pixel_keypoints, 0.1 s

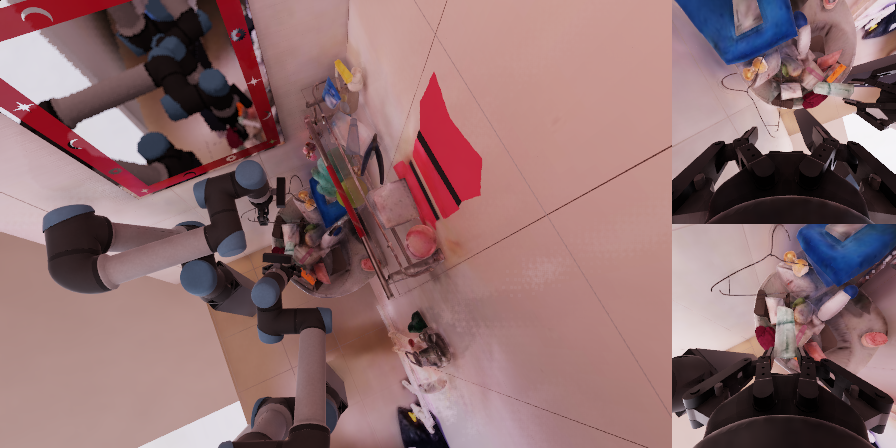R -174 148 1343, 9 -17 98, 99 7 -8, 35. L -234 -53 1277, -3 28 96, 3 96 -28, 85. Camera 1527, 0 -27 -96

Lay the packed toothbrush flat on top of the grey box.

R452565459457549462462550464 L425458500431501499431453501
